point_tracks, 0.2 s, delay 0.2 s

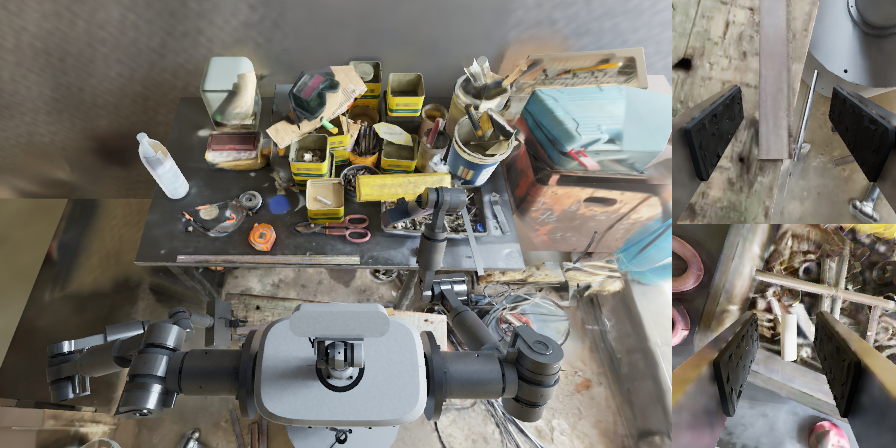R 216 -18 1328, -9 16 98, 95 -29 14, 33. L -359 409 1497, 49 37 79, 11 87 -48, 55. Camera 1235, -1 -47 -88
0: (408.5, 212.1, 1.211)
1: (391.6, 221.0, 1.325)
2: (405.9, 216.6, 1.332)
10: (221.0, 324.6, 1.402)
11: (243.5, 339.5, 1.479)
12: (243.5, 320.0, 1.515)

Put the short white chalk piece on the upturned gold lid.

0: (407.0, 215.2, 1.228)
1: (391.4, 223.4, 1.343)
2: (403.4, 219.7, 1.349)
10: (221.0, 324.6, 1.402)
11: (243.5, 339.2, 1.479)
12: (243.5, 320.2, 1.514)
